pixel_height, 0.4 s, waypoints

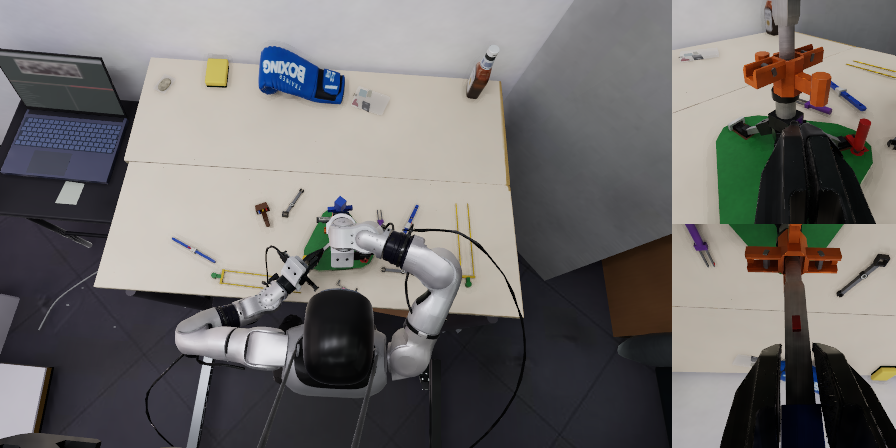R 21 854 310, -2 88 48, -100 0 -3, 18. L -27 956 260, 70 10 71, 71 0 -70, 0. Camera 1079, 1 94 33, 100 -1 0

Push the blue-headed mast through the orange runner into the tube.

R340224197502502500482 L320253123
